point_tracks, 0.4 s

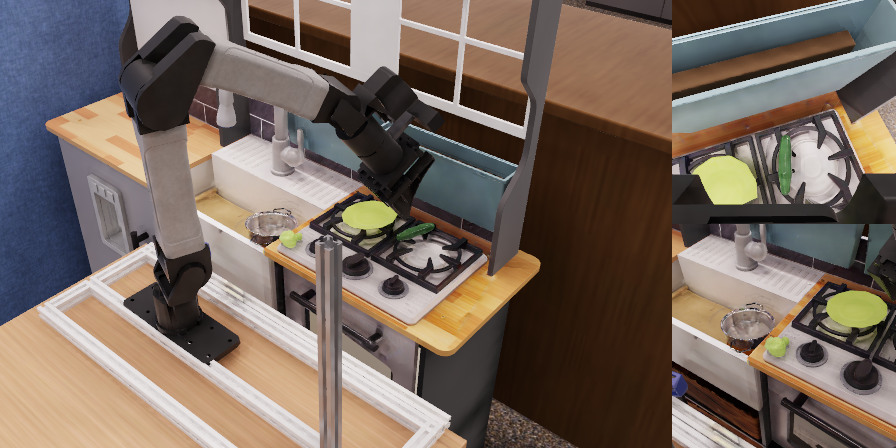R 97 -27 1198, 53 45 72, 52 50 -69, 43. Camera 762, 0 -82 -58
0: (357.4, 170.8, 1.112)
1: (384.3, 198.3, 1.220)
2: (406.7, 217.0, 1.176)

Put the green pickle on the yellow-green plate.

0: (375.4, 185.2, 1.145)
1: (403.9, 207.1, 1.253)
2: (426.4, 226.1, 1.207)
